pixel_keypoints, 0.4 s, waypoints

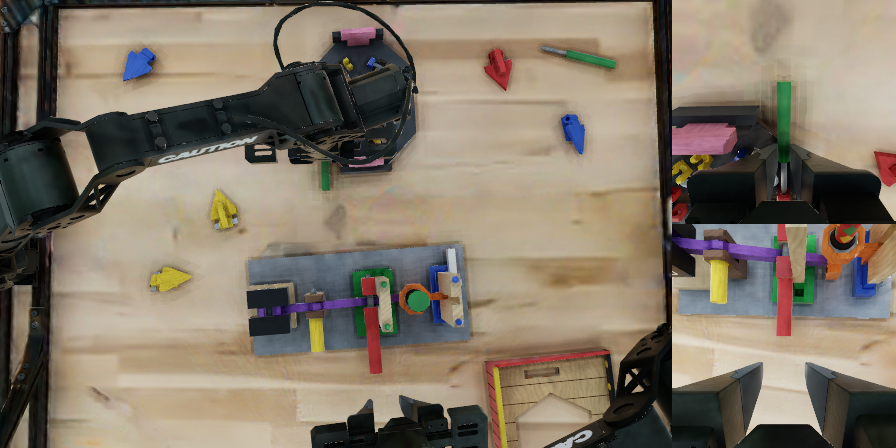R 60 212 737, -11 -26 96, 99 -11 8, 33. L -16 -103 851, 5 4 100, -100 4 4, 10. Camera 870, -3 -5 -100

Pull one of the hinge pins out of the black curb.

R576861495529775495576766496 L482372499481396499496395499
